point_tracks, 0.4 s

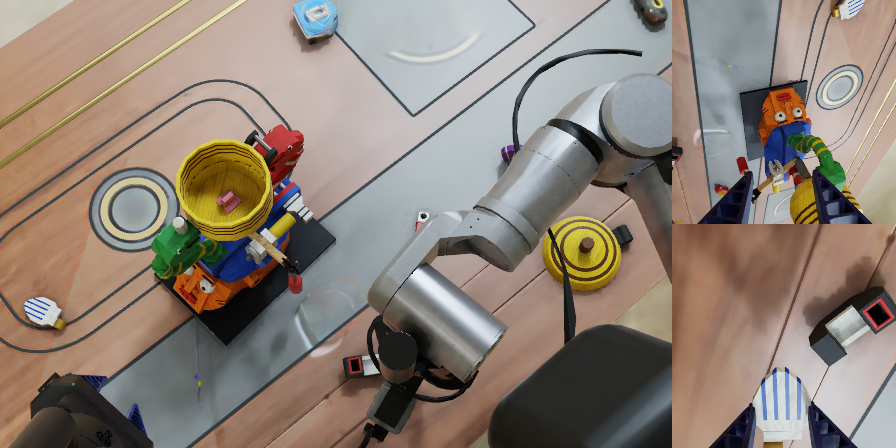R 104 160 1129, 3 34 94, -86 -48 20, 33. L -218 172 922, -6 -12 99, -71 -69 -12, 39. Camera 1201, 0 -34 -94
0: (428.9, 333.5, 1.016)
1: (441.6, 367.5, 1.123)
2: (403.3, 345.4, 1.134)
10: (90.5, 440.5, 0.803)
11: (93.0, 377.9, 0.918)
12: (137.3, 418.1, 0.926)

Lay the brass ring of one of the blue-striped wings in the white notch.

0: (407.6, 345.0, 1.021)
1: (410.4, 368.4, 1.132)
2: (394.3, 364.3, 1.135)
10: (90.5, 440.3, 0.803)
11: (93.6, 378.3, 0.918)
12: (136.8, 417.5, 0.925)
